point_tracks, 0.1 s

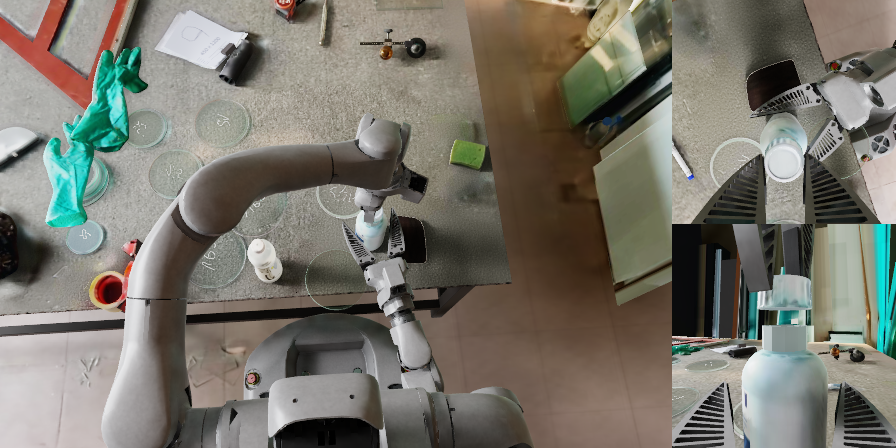R 80 -11 1341, -29 -90 33, 96 -27 9, 113. L 81 -32 1232, 0 32 95, -28 91 -31, 43. Camera 1366, 0 -32 -95
0: (384.4, 265.2, 1.302)
1: (342.6, 227.1, 1.336)
2: (394.8, 212.2, 1.347)
10: (376.1, 189.0, 1.119)
11: (368.6, 222.3, 1.223)
12: (376.0, 197.1, 1.242)

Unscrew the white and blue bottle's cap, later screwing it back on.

0: (383.9, 266.7, 1.306)
1: (341.0, 229.3, 1.341)
2: (395.5, 213.7, 1.354)
10: (376.3, 188.2, 1.115)
11: (369.8, 218.8, 1.221)
12: (375.4, 199.5, 1.236)
